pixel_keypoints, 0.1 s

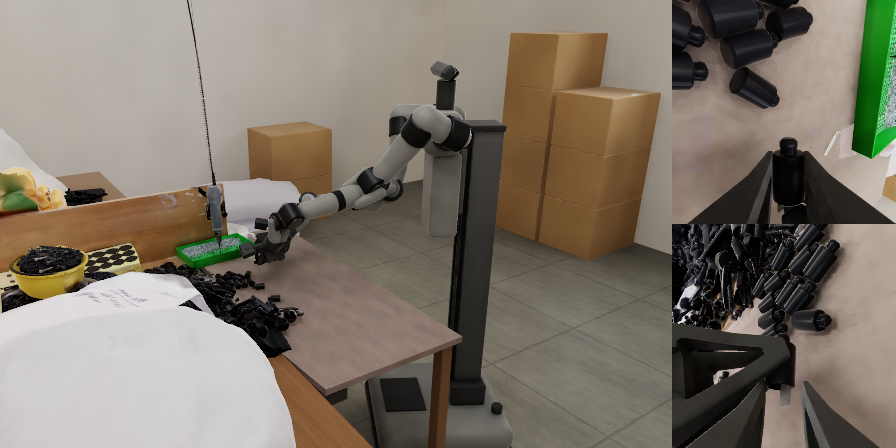R -225 107 1937, -51 68 -53, -18 52 84, 23. L -247 117 1916, -49 55 68, -43 -83 36, 19. Base. Camera 822, 0 -94 -34

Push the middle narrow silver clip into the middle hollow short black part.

R455508502435540499433551503 L439525502423549501425557505 B500500500
